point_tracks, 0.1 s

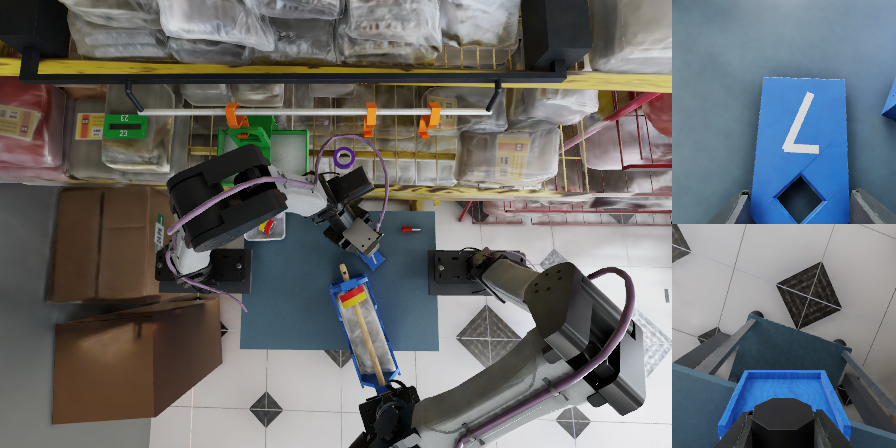R 104 348 632, 10 36 93, -95 32 -2, 22. L 62 51 815, 47 61 64, -69 70 -16, 40. Camera 775, -2 -13 -99
0: (394.7, 419.6, 0.521)
1: (401.2, 404.0, 0.633)
2: (380.3, 411.5, 0.632)
10: (338.4, 213.8, 0.739)
11: (353.0, 253.6, 0.810)
12: (369.6, 236.2, 0.820)

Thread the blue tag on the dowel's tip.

0: (394.7, 419.6, 0.521)
1: (400.7, 404.2, 0.633)
2: (380.8, 411.3, 0.632)
10: (338.1, 209.0, 0.697)
11: (361.8, 244.9, 0.769)
12: (366.3, 238.0, 0.775)
